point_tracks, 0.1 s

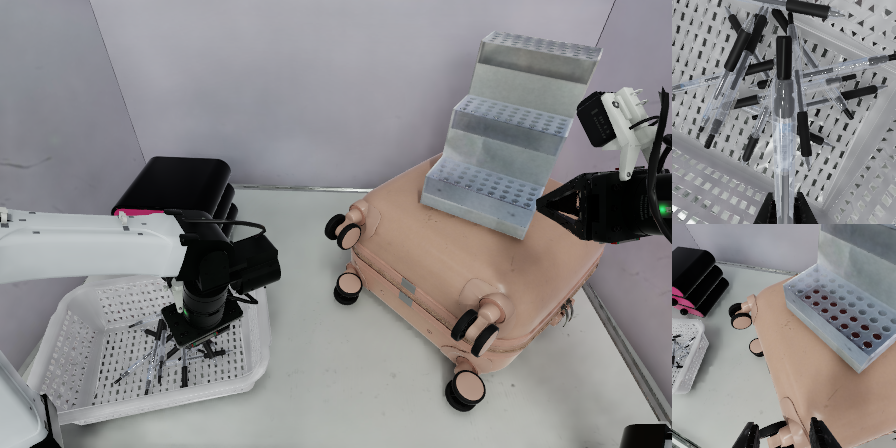R 257 -23 462, -41 -5 91, 91 -10 40, 27. L -224 182 656, -30 59 75, 77 -32 55, 8. Camera 685, 2 -76 -65
0: (679.7, 205.1, 0.353)
1: (542.3, 205.6, 0.453)
2: (570.3, 202.3, 0.472)
10: (204.3, 302.4, 0.565)
11: (209.0, 330.2, 0.664)
12: (192.8, 338.2, 0.648)

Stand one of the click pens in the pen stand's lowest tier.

0: (686.3, 203.7, 0.349)
1: (546.4, 202.7, 0.449)
2: (574.0, 199.7, 0.467)
10: (202.0, 302.4, 0.562)
11: (203.7, 331.6, 0.658)
12: (192.0, 337.2, 0.647)
